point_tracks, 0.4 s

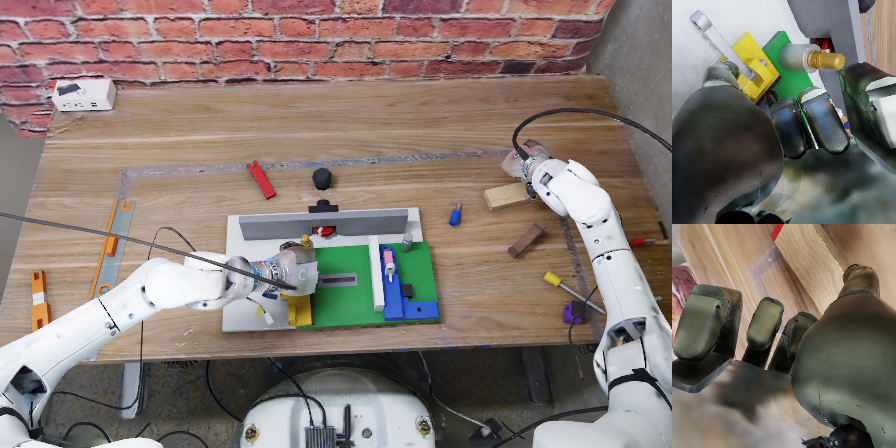R 439 -92 1269, 24 41 88, 27 84 -47, 63, tips 36 -125 244, 38 -201 244, 32 -140 150, 53 -143 142, 67 -149 120. L -90 112 1140, -17 11 98, 95 -26 19, 40, tips -9 141 240, -8 192 237, 4 149 142, 22 154 132, 41 162 118. Camera 1123, 0 -48 -88
0: (531.3, 156.8, 1.163)
1: (520.0, 169.5, 1.288)
2: (535.6, 198.9, 1.249)
3: (0.036, -0.125, 0.244)
4: (0.038, -0.201, 0.244)
5: (0.032, -0.140, 0.150)
6: (0.053, -0.143, 0.142)
7: (0.067, -0.149, 0.120)
10: (298.2, 277.5, 1.022)
11: (306.4, 274.3, 1.145)
12: (278.4, 282.5, 1.134)
13: (-0.009, 0.141, 0.240)
14: (-0.008, 0.192, 0.237)
15: (0.004, 0.149, 0.142)
16: (0.022, 0.154, 0.132)
17: (0.041, 0.162, 0.118)

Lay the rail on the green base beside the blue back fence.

0: (531.0, 159.6, 1.175)
1: (519.7, 171.5, 1.301)
2: (535.6, 201.6, 1.261)
10: (298.3, 277.4, 1.022)
11: (307.2, 274.1, 1.146)
12: (277.7, 282.7, 1.134)
13: (-0.009, 0.142, 0.239)
14: (-0.008, 0.191, 0.237)
